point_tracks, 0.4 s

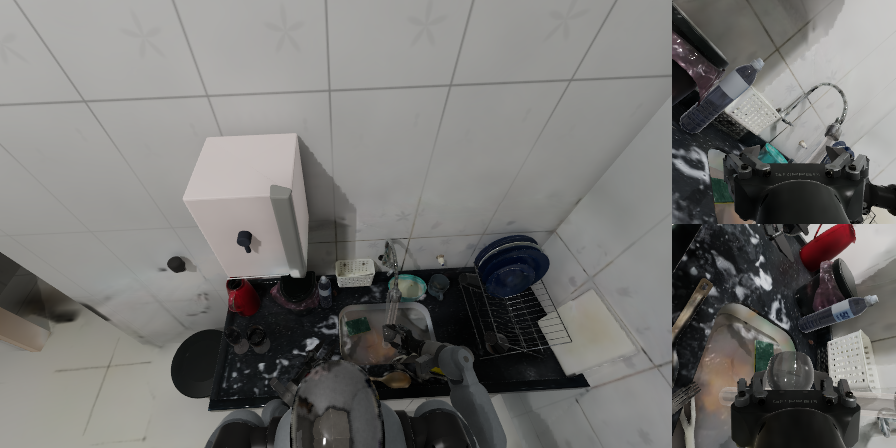R 201 424 1173, -57 -2 82, -14 -98 -12, 62. L -23 441 1136, 59 -68 43, 46 -14 -87, 91. Camera 1326, -2 -64 -77
0: (412.0, 344.4, 1.075)
1: (389.1, 343.4, 1.178)
2: (386.7, 323.5, 1.168)
10: (309.6, 370.3, 1.084)
11: (336.7, 344.8, 1.087)
12: (323.4, 339.0, 1.184)

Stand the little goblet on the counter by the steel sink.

0: (387.9, 341.1, 1.080)
1: (359.5, 331.1, 1.155)
2: (362.4, 320.9, 1.153)
10: (324.5, 363.1, 1.106)
11: (350.8, 341.0, 1.083)
12: (343.1, 334.3, 1.191)
